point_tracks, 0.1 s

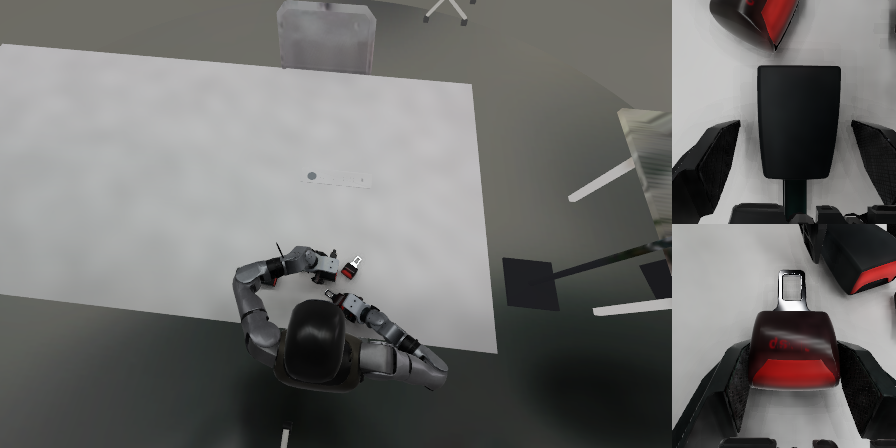R 19 272 1011, -68 -20 70, 55 -77 32, 50. L -35 176 1052, 40 44 80, -22 90 -39, 75. Camera 1066, 1 -38 -93
0: (367.7, 316.7, 0.927)
1: (335.9, 310.9, 0.999)
2: (346.9, 293.7, 1.022)
10: (310.9, 261.3, 0.955)
11: (323.3, 285.3, 1.033)
12: (329.3, 260.1, 1.070)

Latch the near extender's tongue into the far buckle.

0: (367.7, 316.7, 0.926)
1: (339.3, 305.6, 1.006)
2: (343.6, 298.8, 1.015)
10: (310.9, 262.3, 0.965)
11: (323.2, 285.3, 1.045)
12: (328.8, 261.6, 1.079)
